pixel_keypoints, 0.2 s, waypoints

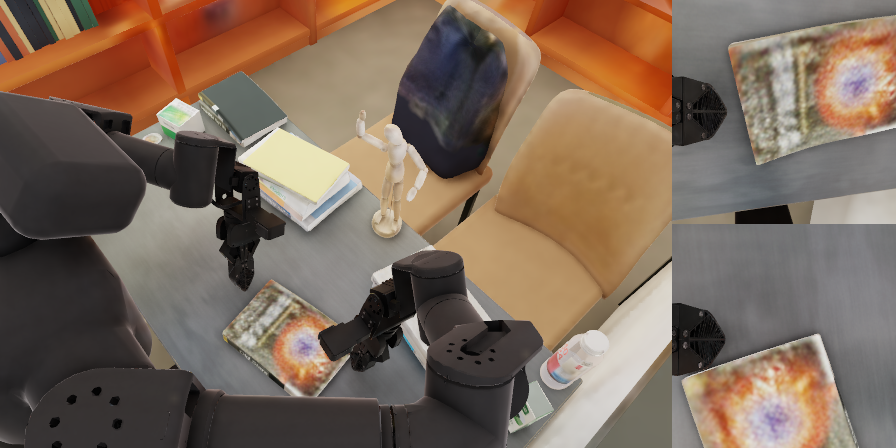R 42 267 953, -21 66 72, -54 -70 48, 0. L -200 128 1039, -4 90 43, -71 28 -65, 0. Camera 981, 0 -55 -83

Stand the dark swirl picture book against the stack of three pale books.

R537660506524711505518698505 L405517505403595504411590504
